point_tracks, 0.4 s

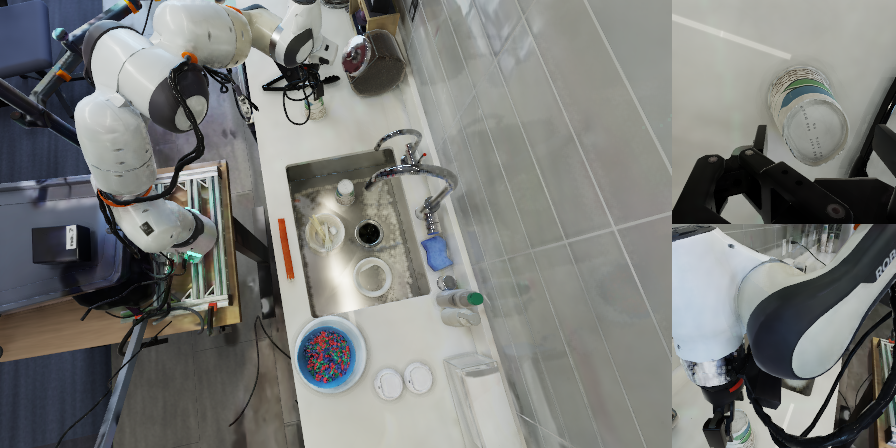R -88 -467 1088, -3 26 97, -49 -84 21, 85. Camera 1244, 0 -25 -97
0: (308.8, 64.2, 0.972)
1: (317.9, 101.5, 1.077)
2: (303.7, 78.9, 1.099)

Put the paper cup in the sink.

0: (310.2, 71.1, 1.002)
1: (319.8, 106.4, 1.107)
2: (306.0, 84.6, 1.129)
